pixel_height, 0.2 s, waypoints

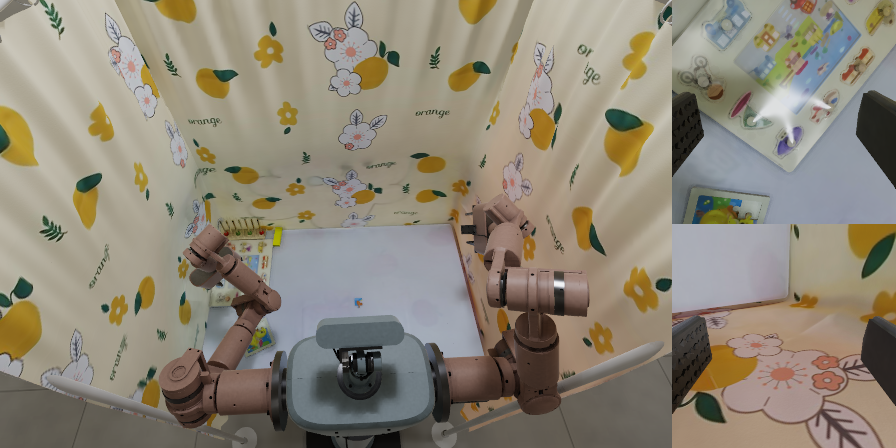R 406 970 645, -1 82 57, -3 -57 82, 82. L -401 1129 573, -1 95 32, 73 -21 65, 82. Camera 1288, -2 82 57, 100 3 0

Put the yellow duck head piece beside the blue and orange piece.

R426251245477475516500 L230275159
